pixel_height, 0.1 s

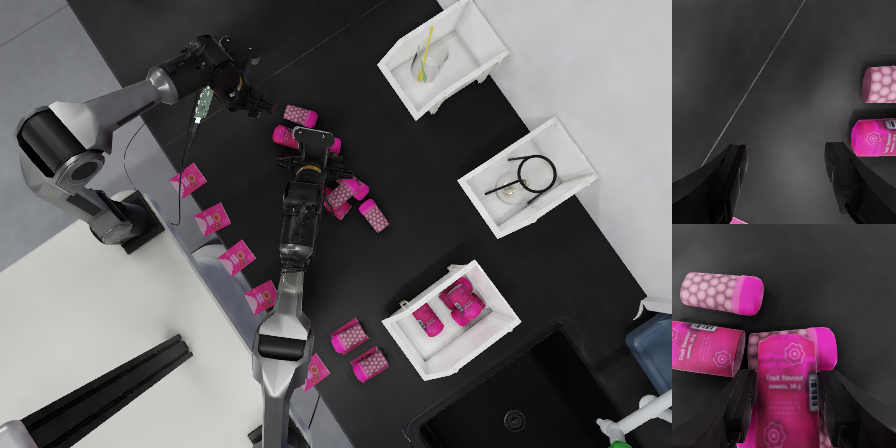R -37 899 218, 9 83 56, 99 -1 -15, 41. L -200 858 317, -1 100 5, 93 2 -35, 51. Camera 935, 0 100 7, 100 0 0

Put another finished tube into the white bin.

R325164057498499498493 L242105077500500500501
